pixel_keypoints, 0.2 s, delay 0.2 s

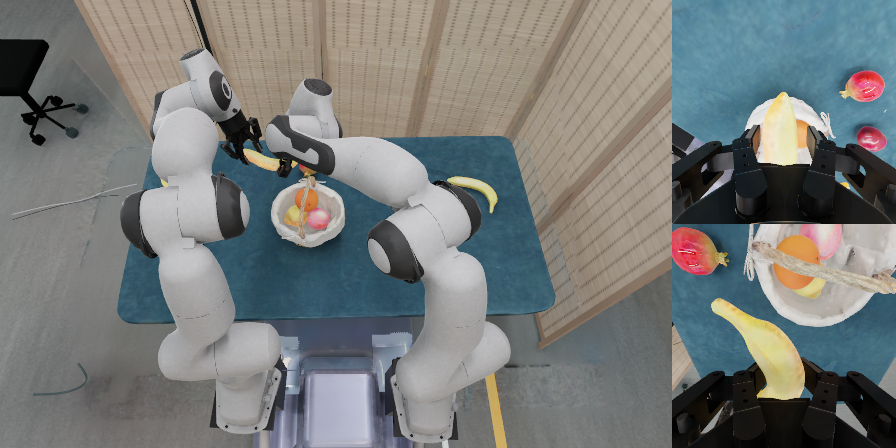R -165 -174 1232, -38 45 81, 4 88 -48, 30. L -254 -211 1245, 30 63 72, 58 -72 38, 48. Camera 1268, 1 -47 -88

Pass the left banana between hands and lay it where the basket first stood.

R460376501447408496448416507 L381329465413362473389396461
